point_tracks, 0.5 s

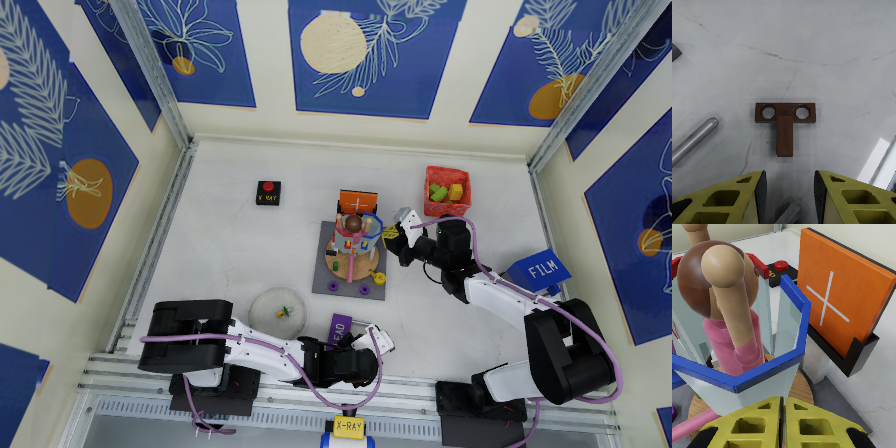R 120 24 918, -75 -31 59, 61 -68 41, 0. L 87 301 877, 59 5 81, 53 73 -43, 25. Camera 946, 2 -52 -85
0: (427.5, 250.8, 0.847)
1: (382.1, 236.5, 0.913)
2: (386.5, 231.0, 0.922)
10: (343.8, 363.8, 0.780)
11: (378.1, 359.4, 0.867)
12: (367.3, 342.9, 0.886)

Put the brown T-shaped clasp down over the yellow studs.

0: (423.7, 248.6, 0.839)
1: (377.7, 234.6, 0.904)
2: (382.2, 229.0, 0.913)
10: (343.7, 363.7, 0.780)
11: (378.2, 359.6, 0.867)
12: (367.1, 342.6, 0.887)
